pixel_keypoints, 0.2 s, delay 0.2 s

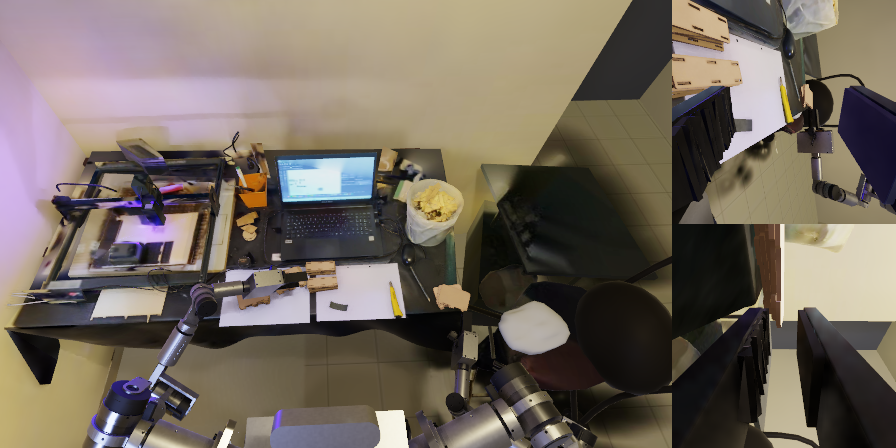R 435 311 1300, 25 -79 56, 1 -58 -82, 16. L -117 174 1213, 86 -5 51, 45 -39 -80, 60. Camera 1263, 1 -56 -83

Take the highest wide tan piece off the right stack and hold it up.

R627689502628639499630634505 L426590500469576497457589503
